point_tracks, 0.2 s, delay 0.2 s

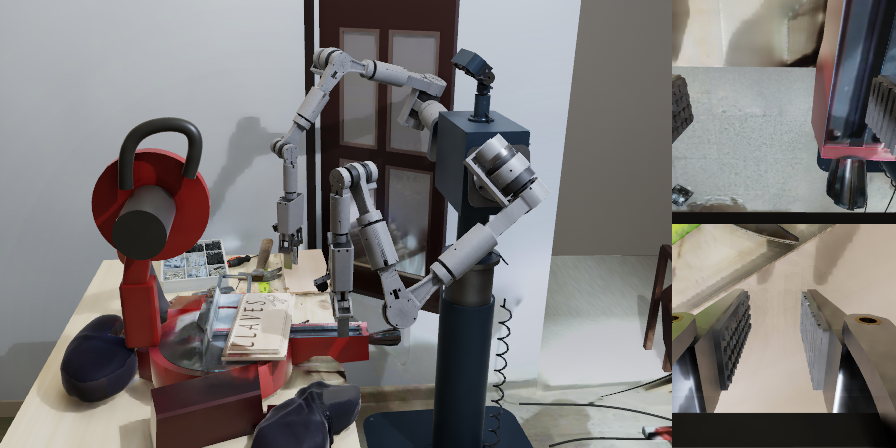R -130 109 1978, -2 93 36, 37 -32 87, 27. L 10 217 1451, 1 94 35, -11 -34 93, 81. Camera 838, 0 -94 -34
0: (290.7, 222.8, 1.935)
1: (287.4, 264.6, 1.958)
2: (294.4, 258.6, 1.998)
10: (340.4, 274.5, 1.410)
11: (338.0, 315.0, 1.498)
12: (343.4, 337.9, 1.404)

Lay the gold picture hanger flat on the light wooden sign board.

0: (287.0, 226.5, 1.905)
1: (292.5, 268.6, 1.929)
2: (285.6, 262.9, 1.967)
10: (340.4, 274.5, 1.410)
11: (338.0, 315.0, 1.498)
12: (343.4, 337.8, 1.404)
